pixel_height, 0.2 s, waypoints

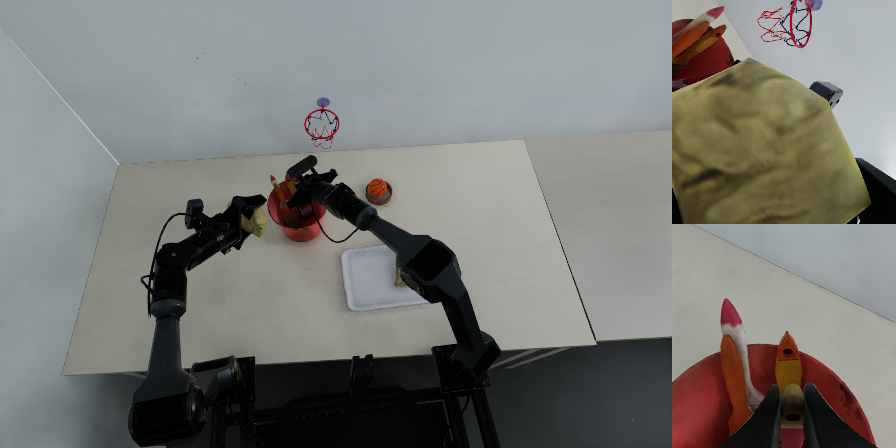R -116 885 595, -51 61 60, 76 0 64, 12. L -200 750 425, 53 44 72, 39 -89 24, 85. Camera 1071, -2 88 47, 100 2 0

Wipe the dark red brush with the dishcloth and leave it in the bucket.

R300184187500500500488 L254214321500500500485
